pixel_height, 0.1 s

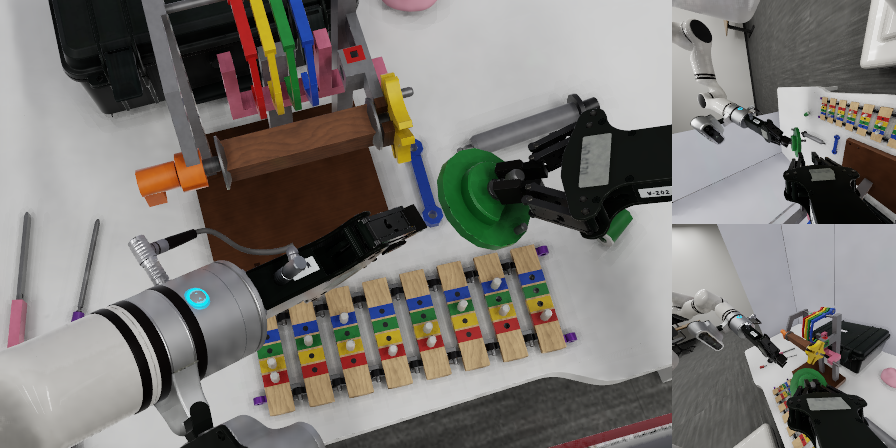R 124 582 240, -86 50 8, 21 20 96, 11. L 39 575 200, 71 48 50, -49 86 -13, 21. Camera 822, 0 94 34, 100 0 0

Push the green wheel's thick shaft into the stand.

R515182240500500500489 L402232249501502500499
